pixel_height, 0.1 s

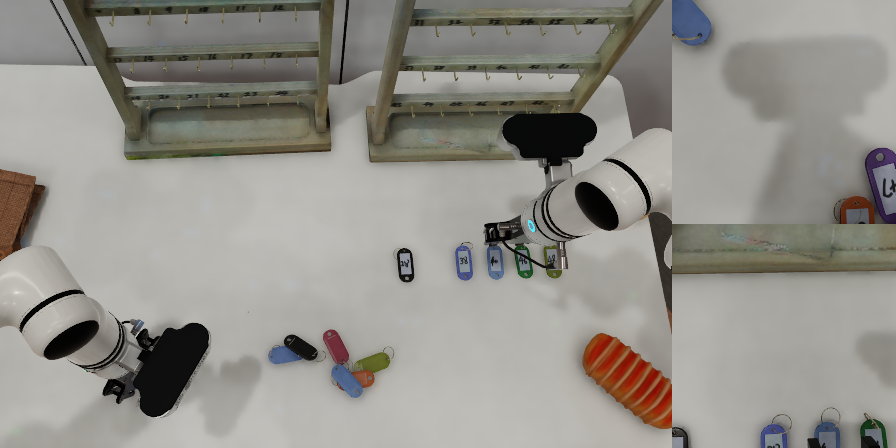R 263 794 289, -1 98 20, 100 0 5, 31. L -211 854 120, 0 100 0, -46 0 -89, 21. Camera 866, 4 93 36, 100 -4 0

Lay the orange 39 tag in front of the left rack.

R507239071500500500499 L141372022500500500494
